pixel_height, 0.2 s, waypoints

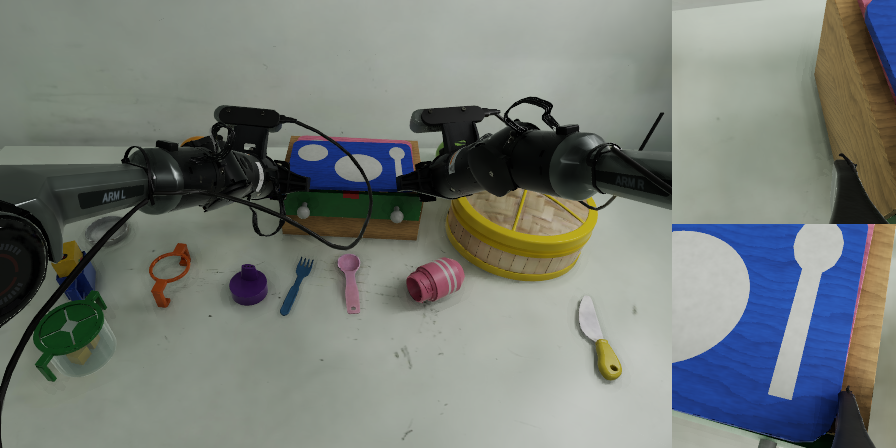R 148 402 535, -14 69 71, 98 0 20, 29. L -95 403 545, 14 61 78, 98 1 -18, 29. Camera 520, 1 67 74, 100 -1 0

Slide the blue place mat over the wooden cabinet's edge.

R439176128500498500501 L264170128497504500501
